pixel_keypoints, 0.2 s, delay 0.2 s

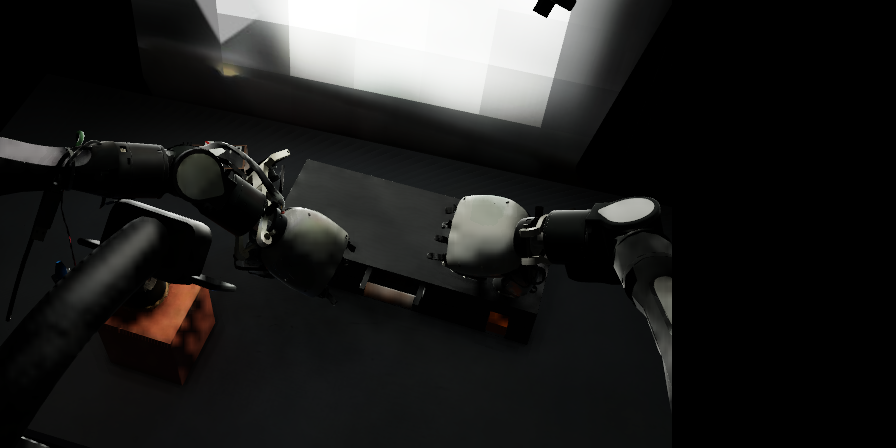R 193 71 1050, -12 78 62, -87 -38 32, 8, tips -48 -88 63, -48 -53 67, -30 -74 2, -42 -74 -12, -52 -71 -29. L -67 65 1079, -24 40 89, 93 35 10, 7, tips 12 -86 74, 12 -51 75, 18 -73 14, 36 -72 5, 55 -70 -2. Camera 938, 0 -64 -77

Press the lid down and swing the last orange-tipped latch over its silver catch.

R672484506660603503643593502i500500500 L471513501461569501444560502t500500500i500500500
